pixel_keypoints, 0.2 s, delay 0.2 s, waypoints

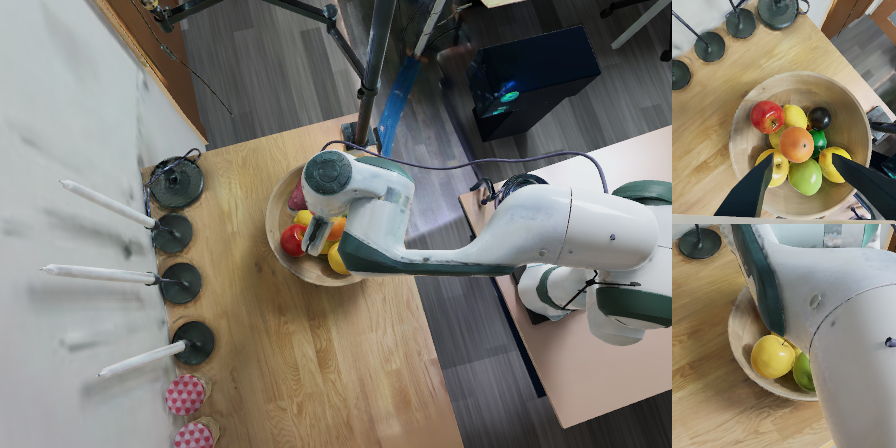R -11 -16 932, 0 18 98, 41 -90 17, 85. Camera 1107, 0 -18 -98

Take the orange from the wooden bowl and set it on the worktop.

R494473513485523512504461511
